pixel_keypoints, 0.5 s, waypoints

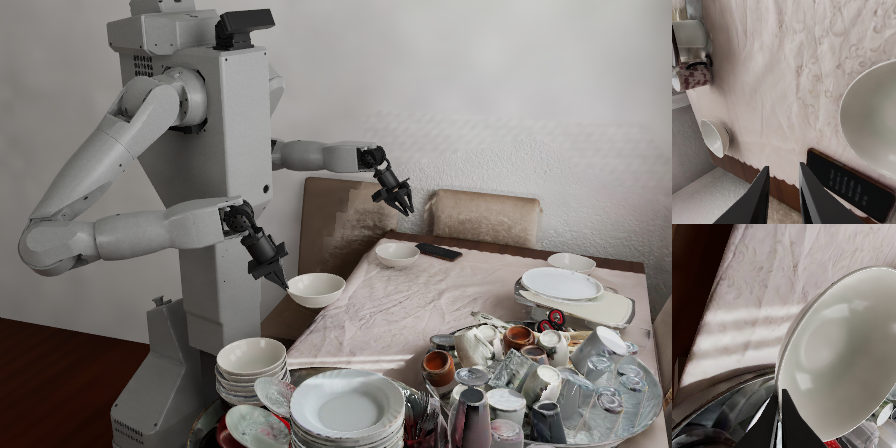R -123 149 1707, 49 80 36, 87 -49 -8, 2. L 232 -40 2250, 54 84 -7, -62 46 63, 20. Camera 935, 0 -94 -34

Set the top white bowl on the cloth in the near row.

R474520588491571596495566599 L552435500567487501577476499
